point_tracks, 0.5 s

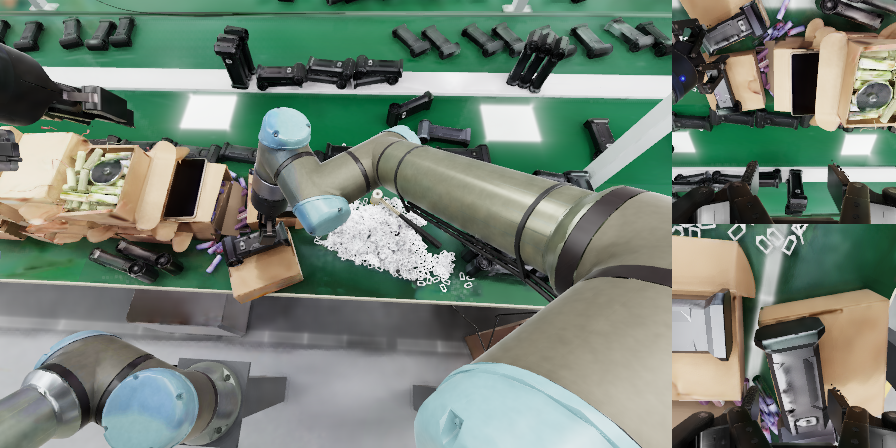R -169 12 723, -31 51 81, 15 86 -48, 59. L -327 -152 444, 5 -9 99, -100 -5 5, 60. Camera 766, -3 -43 -90
0: (269.7, 199.5, 0.626)
1: (262.1, 214.5, 0.742)
2: (263.5, 244.5, 0.704)
10: (14.7, 88.3, 0.325)
11: (78.6, 116.4, 0.446)
12: (132.7, 118.0, 0.442)

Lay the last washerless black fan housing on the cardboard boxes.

0: (335.4, 159.3, 0.641)
1: (331.5, 184.2, 0.762)
2: (305.7, 197.3, 0.721)
10: (14.7, 88.4, 0.325)
11: (78.5, 116.5, 0.446)
12: (132.8, 118.1, 0.442)
